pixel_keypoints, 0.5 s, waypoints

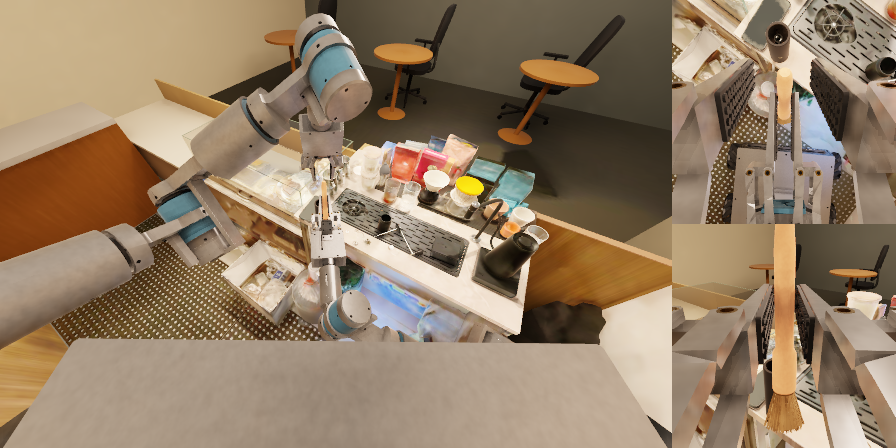R -34 -69 677, -8 -74 66, 100 -6 5, 15. L -36 -133 626, -4 25 97, 100 -6 6, 40. Base. Camera 781, 0 -62 -78

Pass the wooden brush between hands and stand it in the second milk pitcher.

R491512500484466500494465500 L487414553497441545479443546 B500500500
